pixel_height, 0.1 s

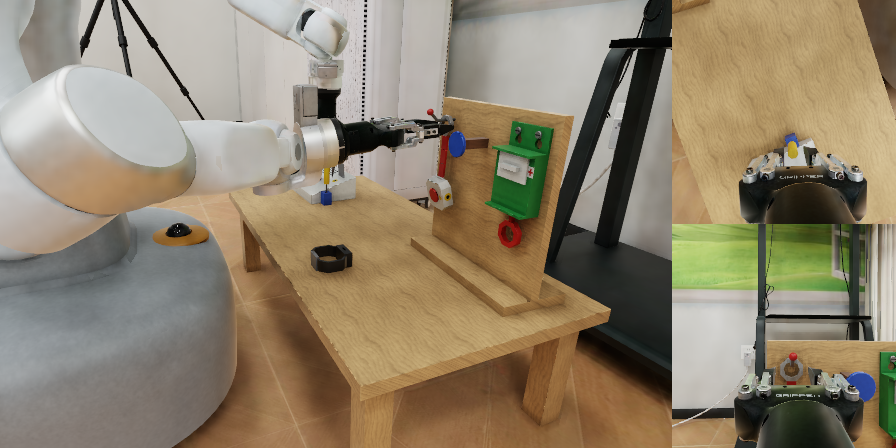R 171 109 730, 94 -9 33, 33 0 -94, 46. L -23 260 1000, 1 100 -3, -100 0 -9, 28. Camera 559, 0 36 93, 100 0 0

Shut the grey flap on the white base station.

R418127449498500505501 L325158334500499500501
